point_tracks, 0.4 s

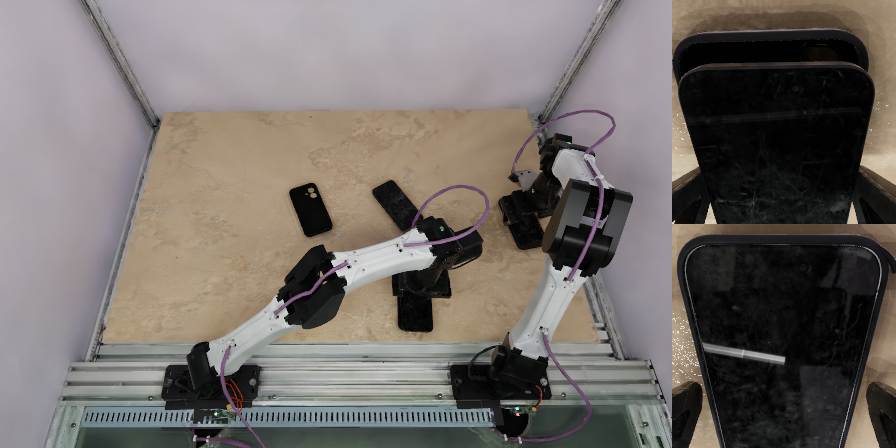R 476 -15 1075, 1 50 87, 98 -18 9, 88. L 184 157 973, -1 52 86, 100 5 -2, 71. Camera 950, -1 -50 -87
0: (543.2, 191.2, 0.971)
1: (503.7, 221.9, 1.070)
2: (543.6, 214.1, 1.080)
10: (426.1, 270.4, 0.870)
11: (436.0, 293.6, 0.972)
12: (396.2, 291.5, 0.974)

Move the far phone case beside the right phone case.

0: (542.1, 193.2, 0.975)
1: (503.0, 223.5, 1.074)
2: (543.0, 216.2, 1.083)
10: (424.9, 267.7, 0.867)
11: (426.6, 290.0, 0.970)
12: (404.4, 288.9, 0.971)
